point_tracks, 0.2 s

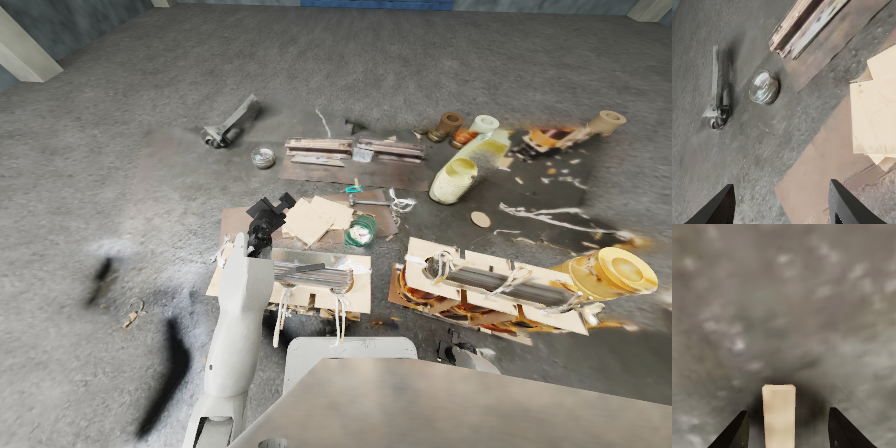R 506 614 960, 1 51 86, 92 33 -21, 40. L -217 -67 690, -6 -53 85, 60 66 45, 47. Base. Camera 1157, 0 -51 -86
0: (455.1, 354.3, 0.857)
1: (436.1, 350.4, 0.966)
2: (449.3, 356.4, 0.953)
10: (263.7, 222.8, 0.588)
11: (279.6, 211.2, 0.705)
12: (264.9, 197.3, 0.675)
base: (0.000, 0.000, 0.000)

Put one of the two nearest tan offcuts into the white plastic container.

0: (455.0, 354.3, 0.858)
1: (436.1, 350.5, 0.967)
2: (449.1, 356.4, 0.954)
10: (263.7, 222.8, 0.588)
11: (279.7, 211.3, 0.705)
12: (264.8, 197.3, 0.675)
